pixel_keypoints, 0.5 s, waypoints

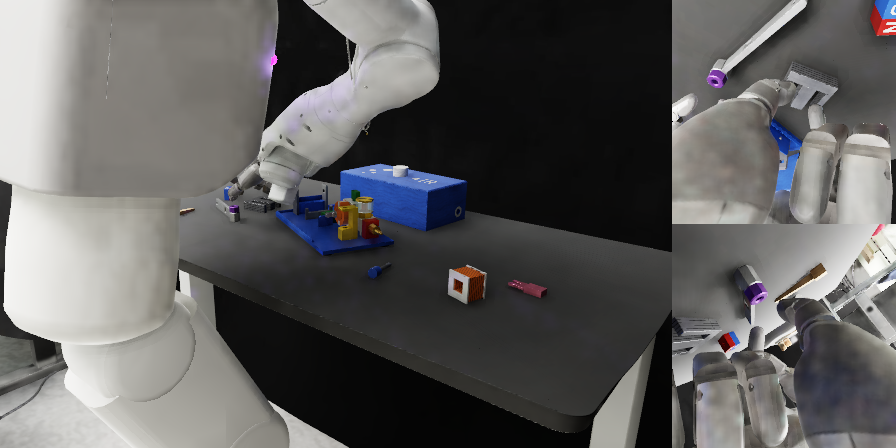R -205 -61 1165, -61 67 43, -26 34 -90, 27, tips -42 -81 195, -38 -114 195, -19 -80 97, 0 -82 92, 20 -87 81. L -211 -101 1266, 7 96 26, 83 -20 53, 22, tips -42 85 194, -40 115 195, -17 78 100, 1 80 93, 21 82 84. Camera 347, 0 -95 -30

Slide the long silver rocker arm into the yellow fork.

R511354435486440414472433405t500499500i500500500m500500500 L401353500414431499399436501r500500500
